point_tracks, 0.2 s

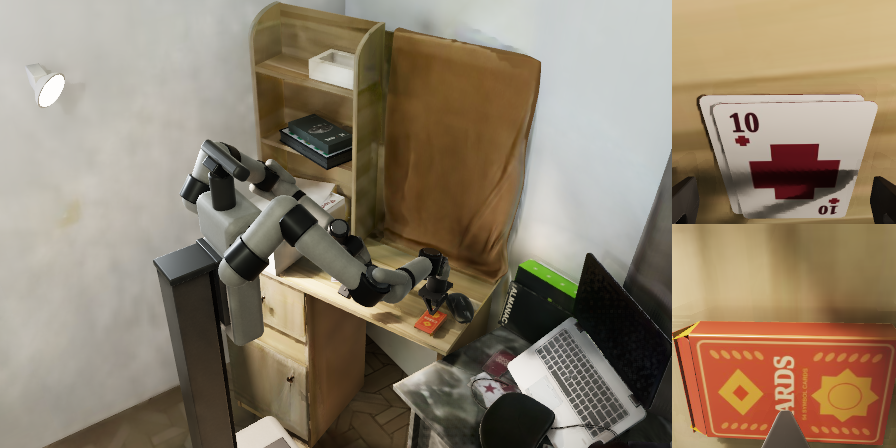R 285 261 1898, -6 86 51, 58 -39 72, 0. L 107 202 2028, 21 66 72, -74 -38 56, 73. Camera 1335, 0 -83 -56
0: (437.4, 278.9, 1.837)
1: (430.3, 313.3, 1.891)
2: (433.5, 310.0, 1.905)
10: (362.9, 264.6, 1.941)
11: (358.7, 281.4, 2.054)
12: (381.1, 294.0, 2.002)

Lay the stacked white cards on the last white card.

0: (437.5, 278.9, 1.836)
1: (430.3, 313.4, 1.891)
2: (433.5, 310.1, 1.905)
10: (363.1, 265.8, 1.943)
11: (358.7, 282.3, 2.056)
12: (381.2, 295.2, 2.004)
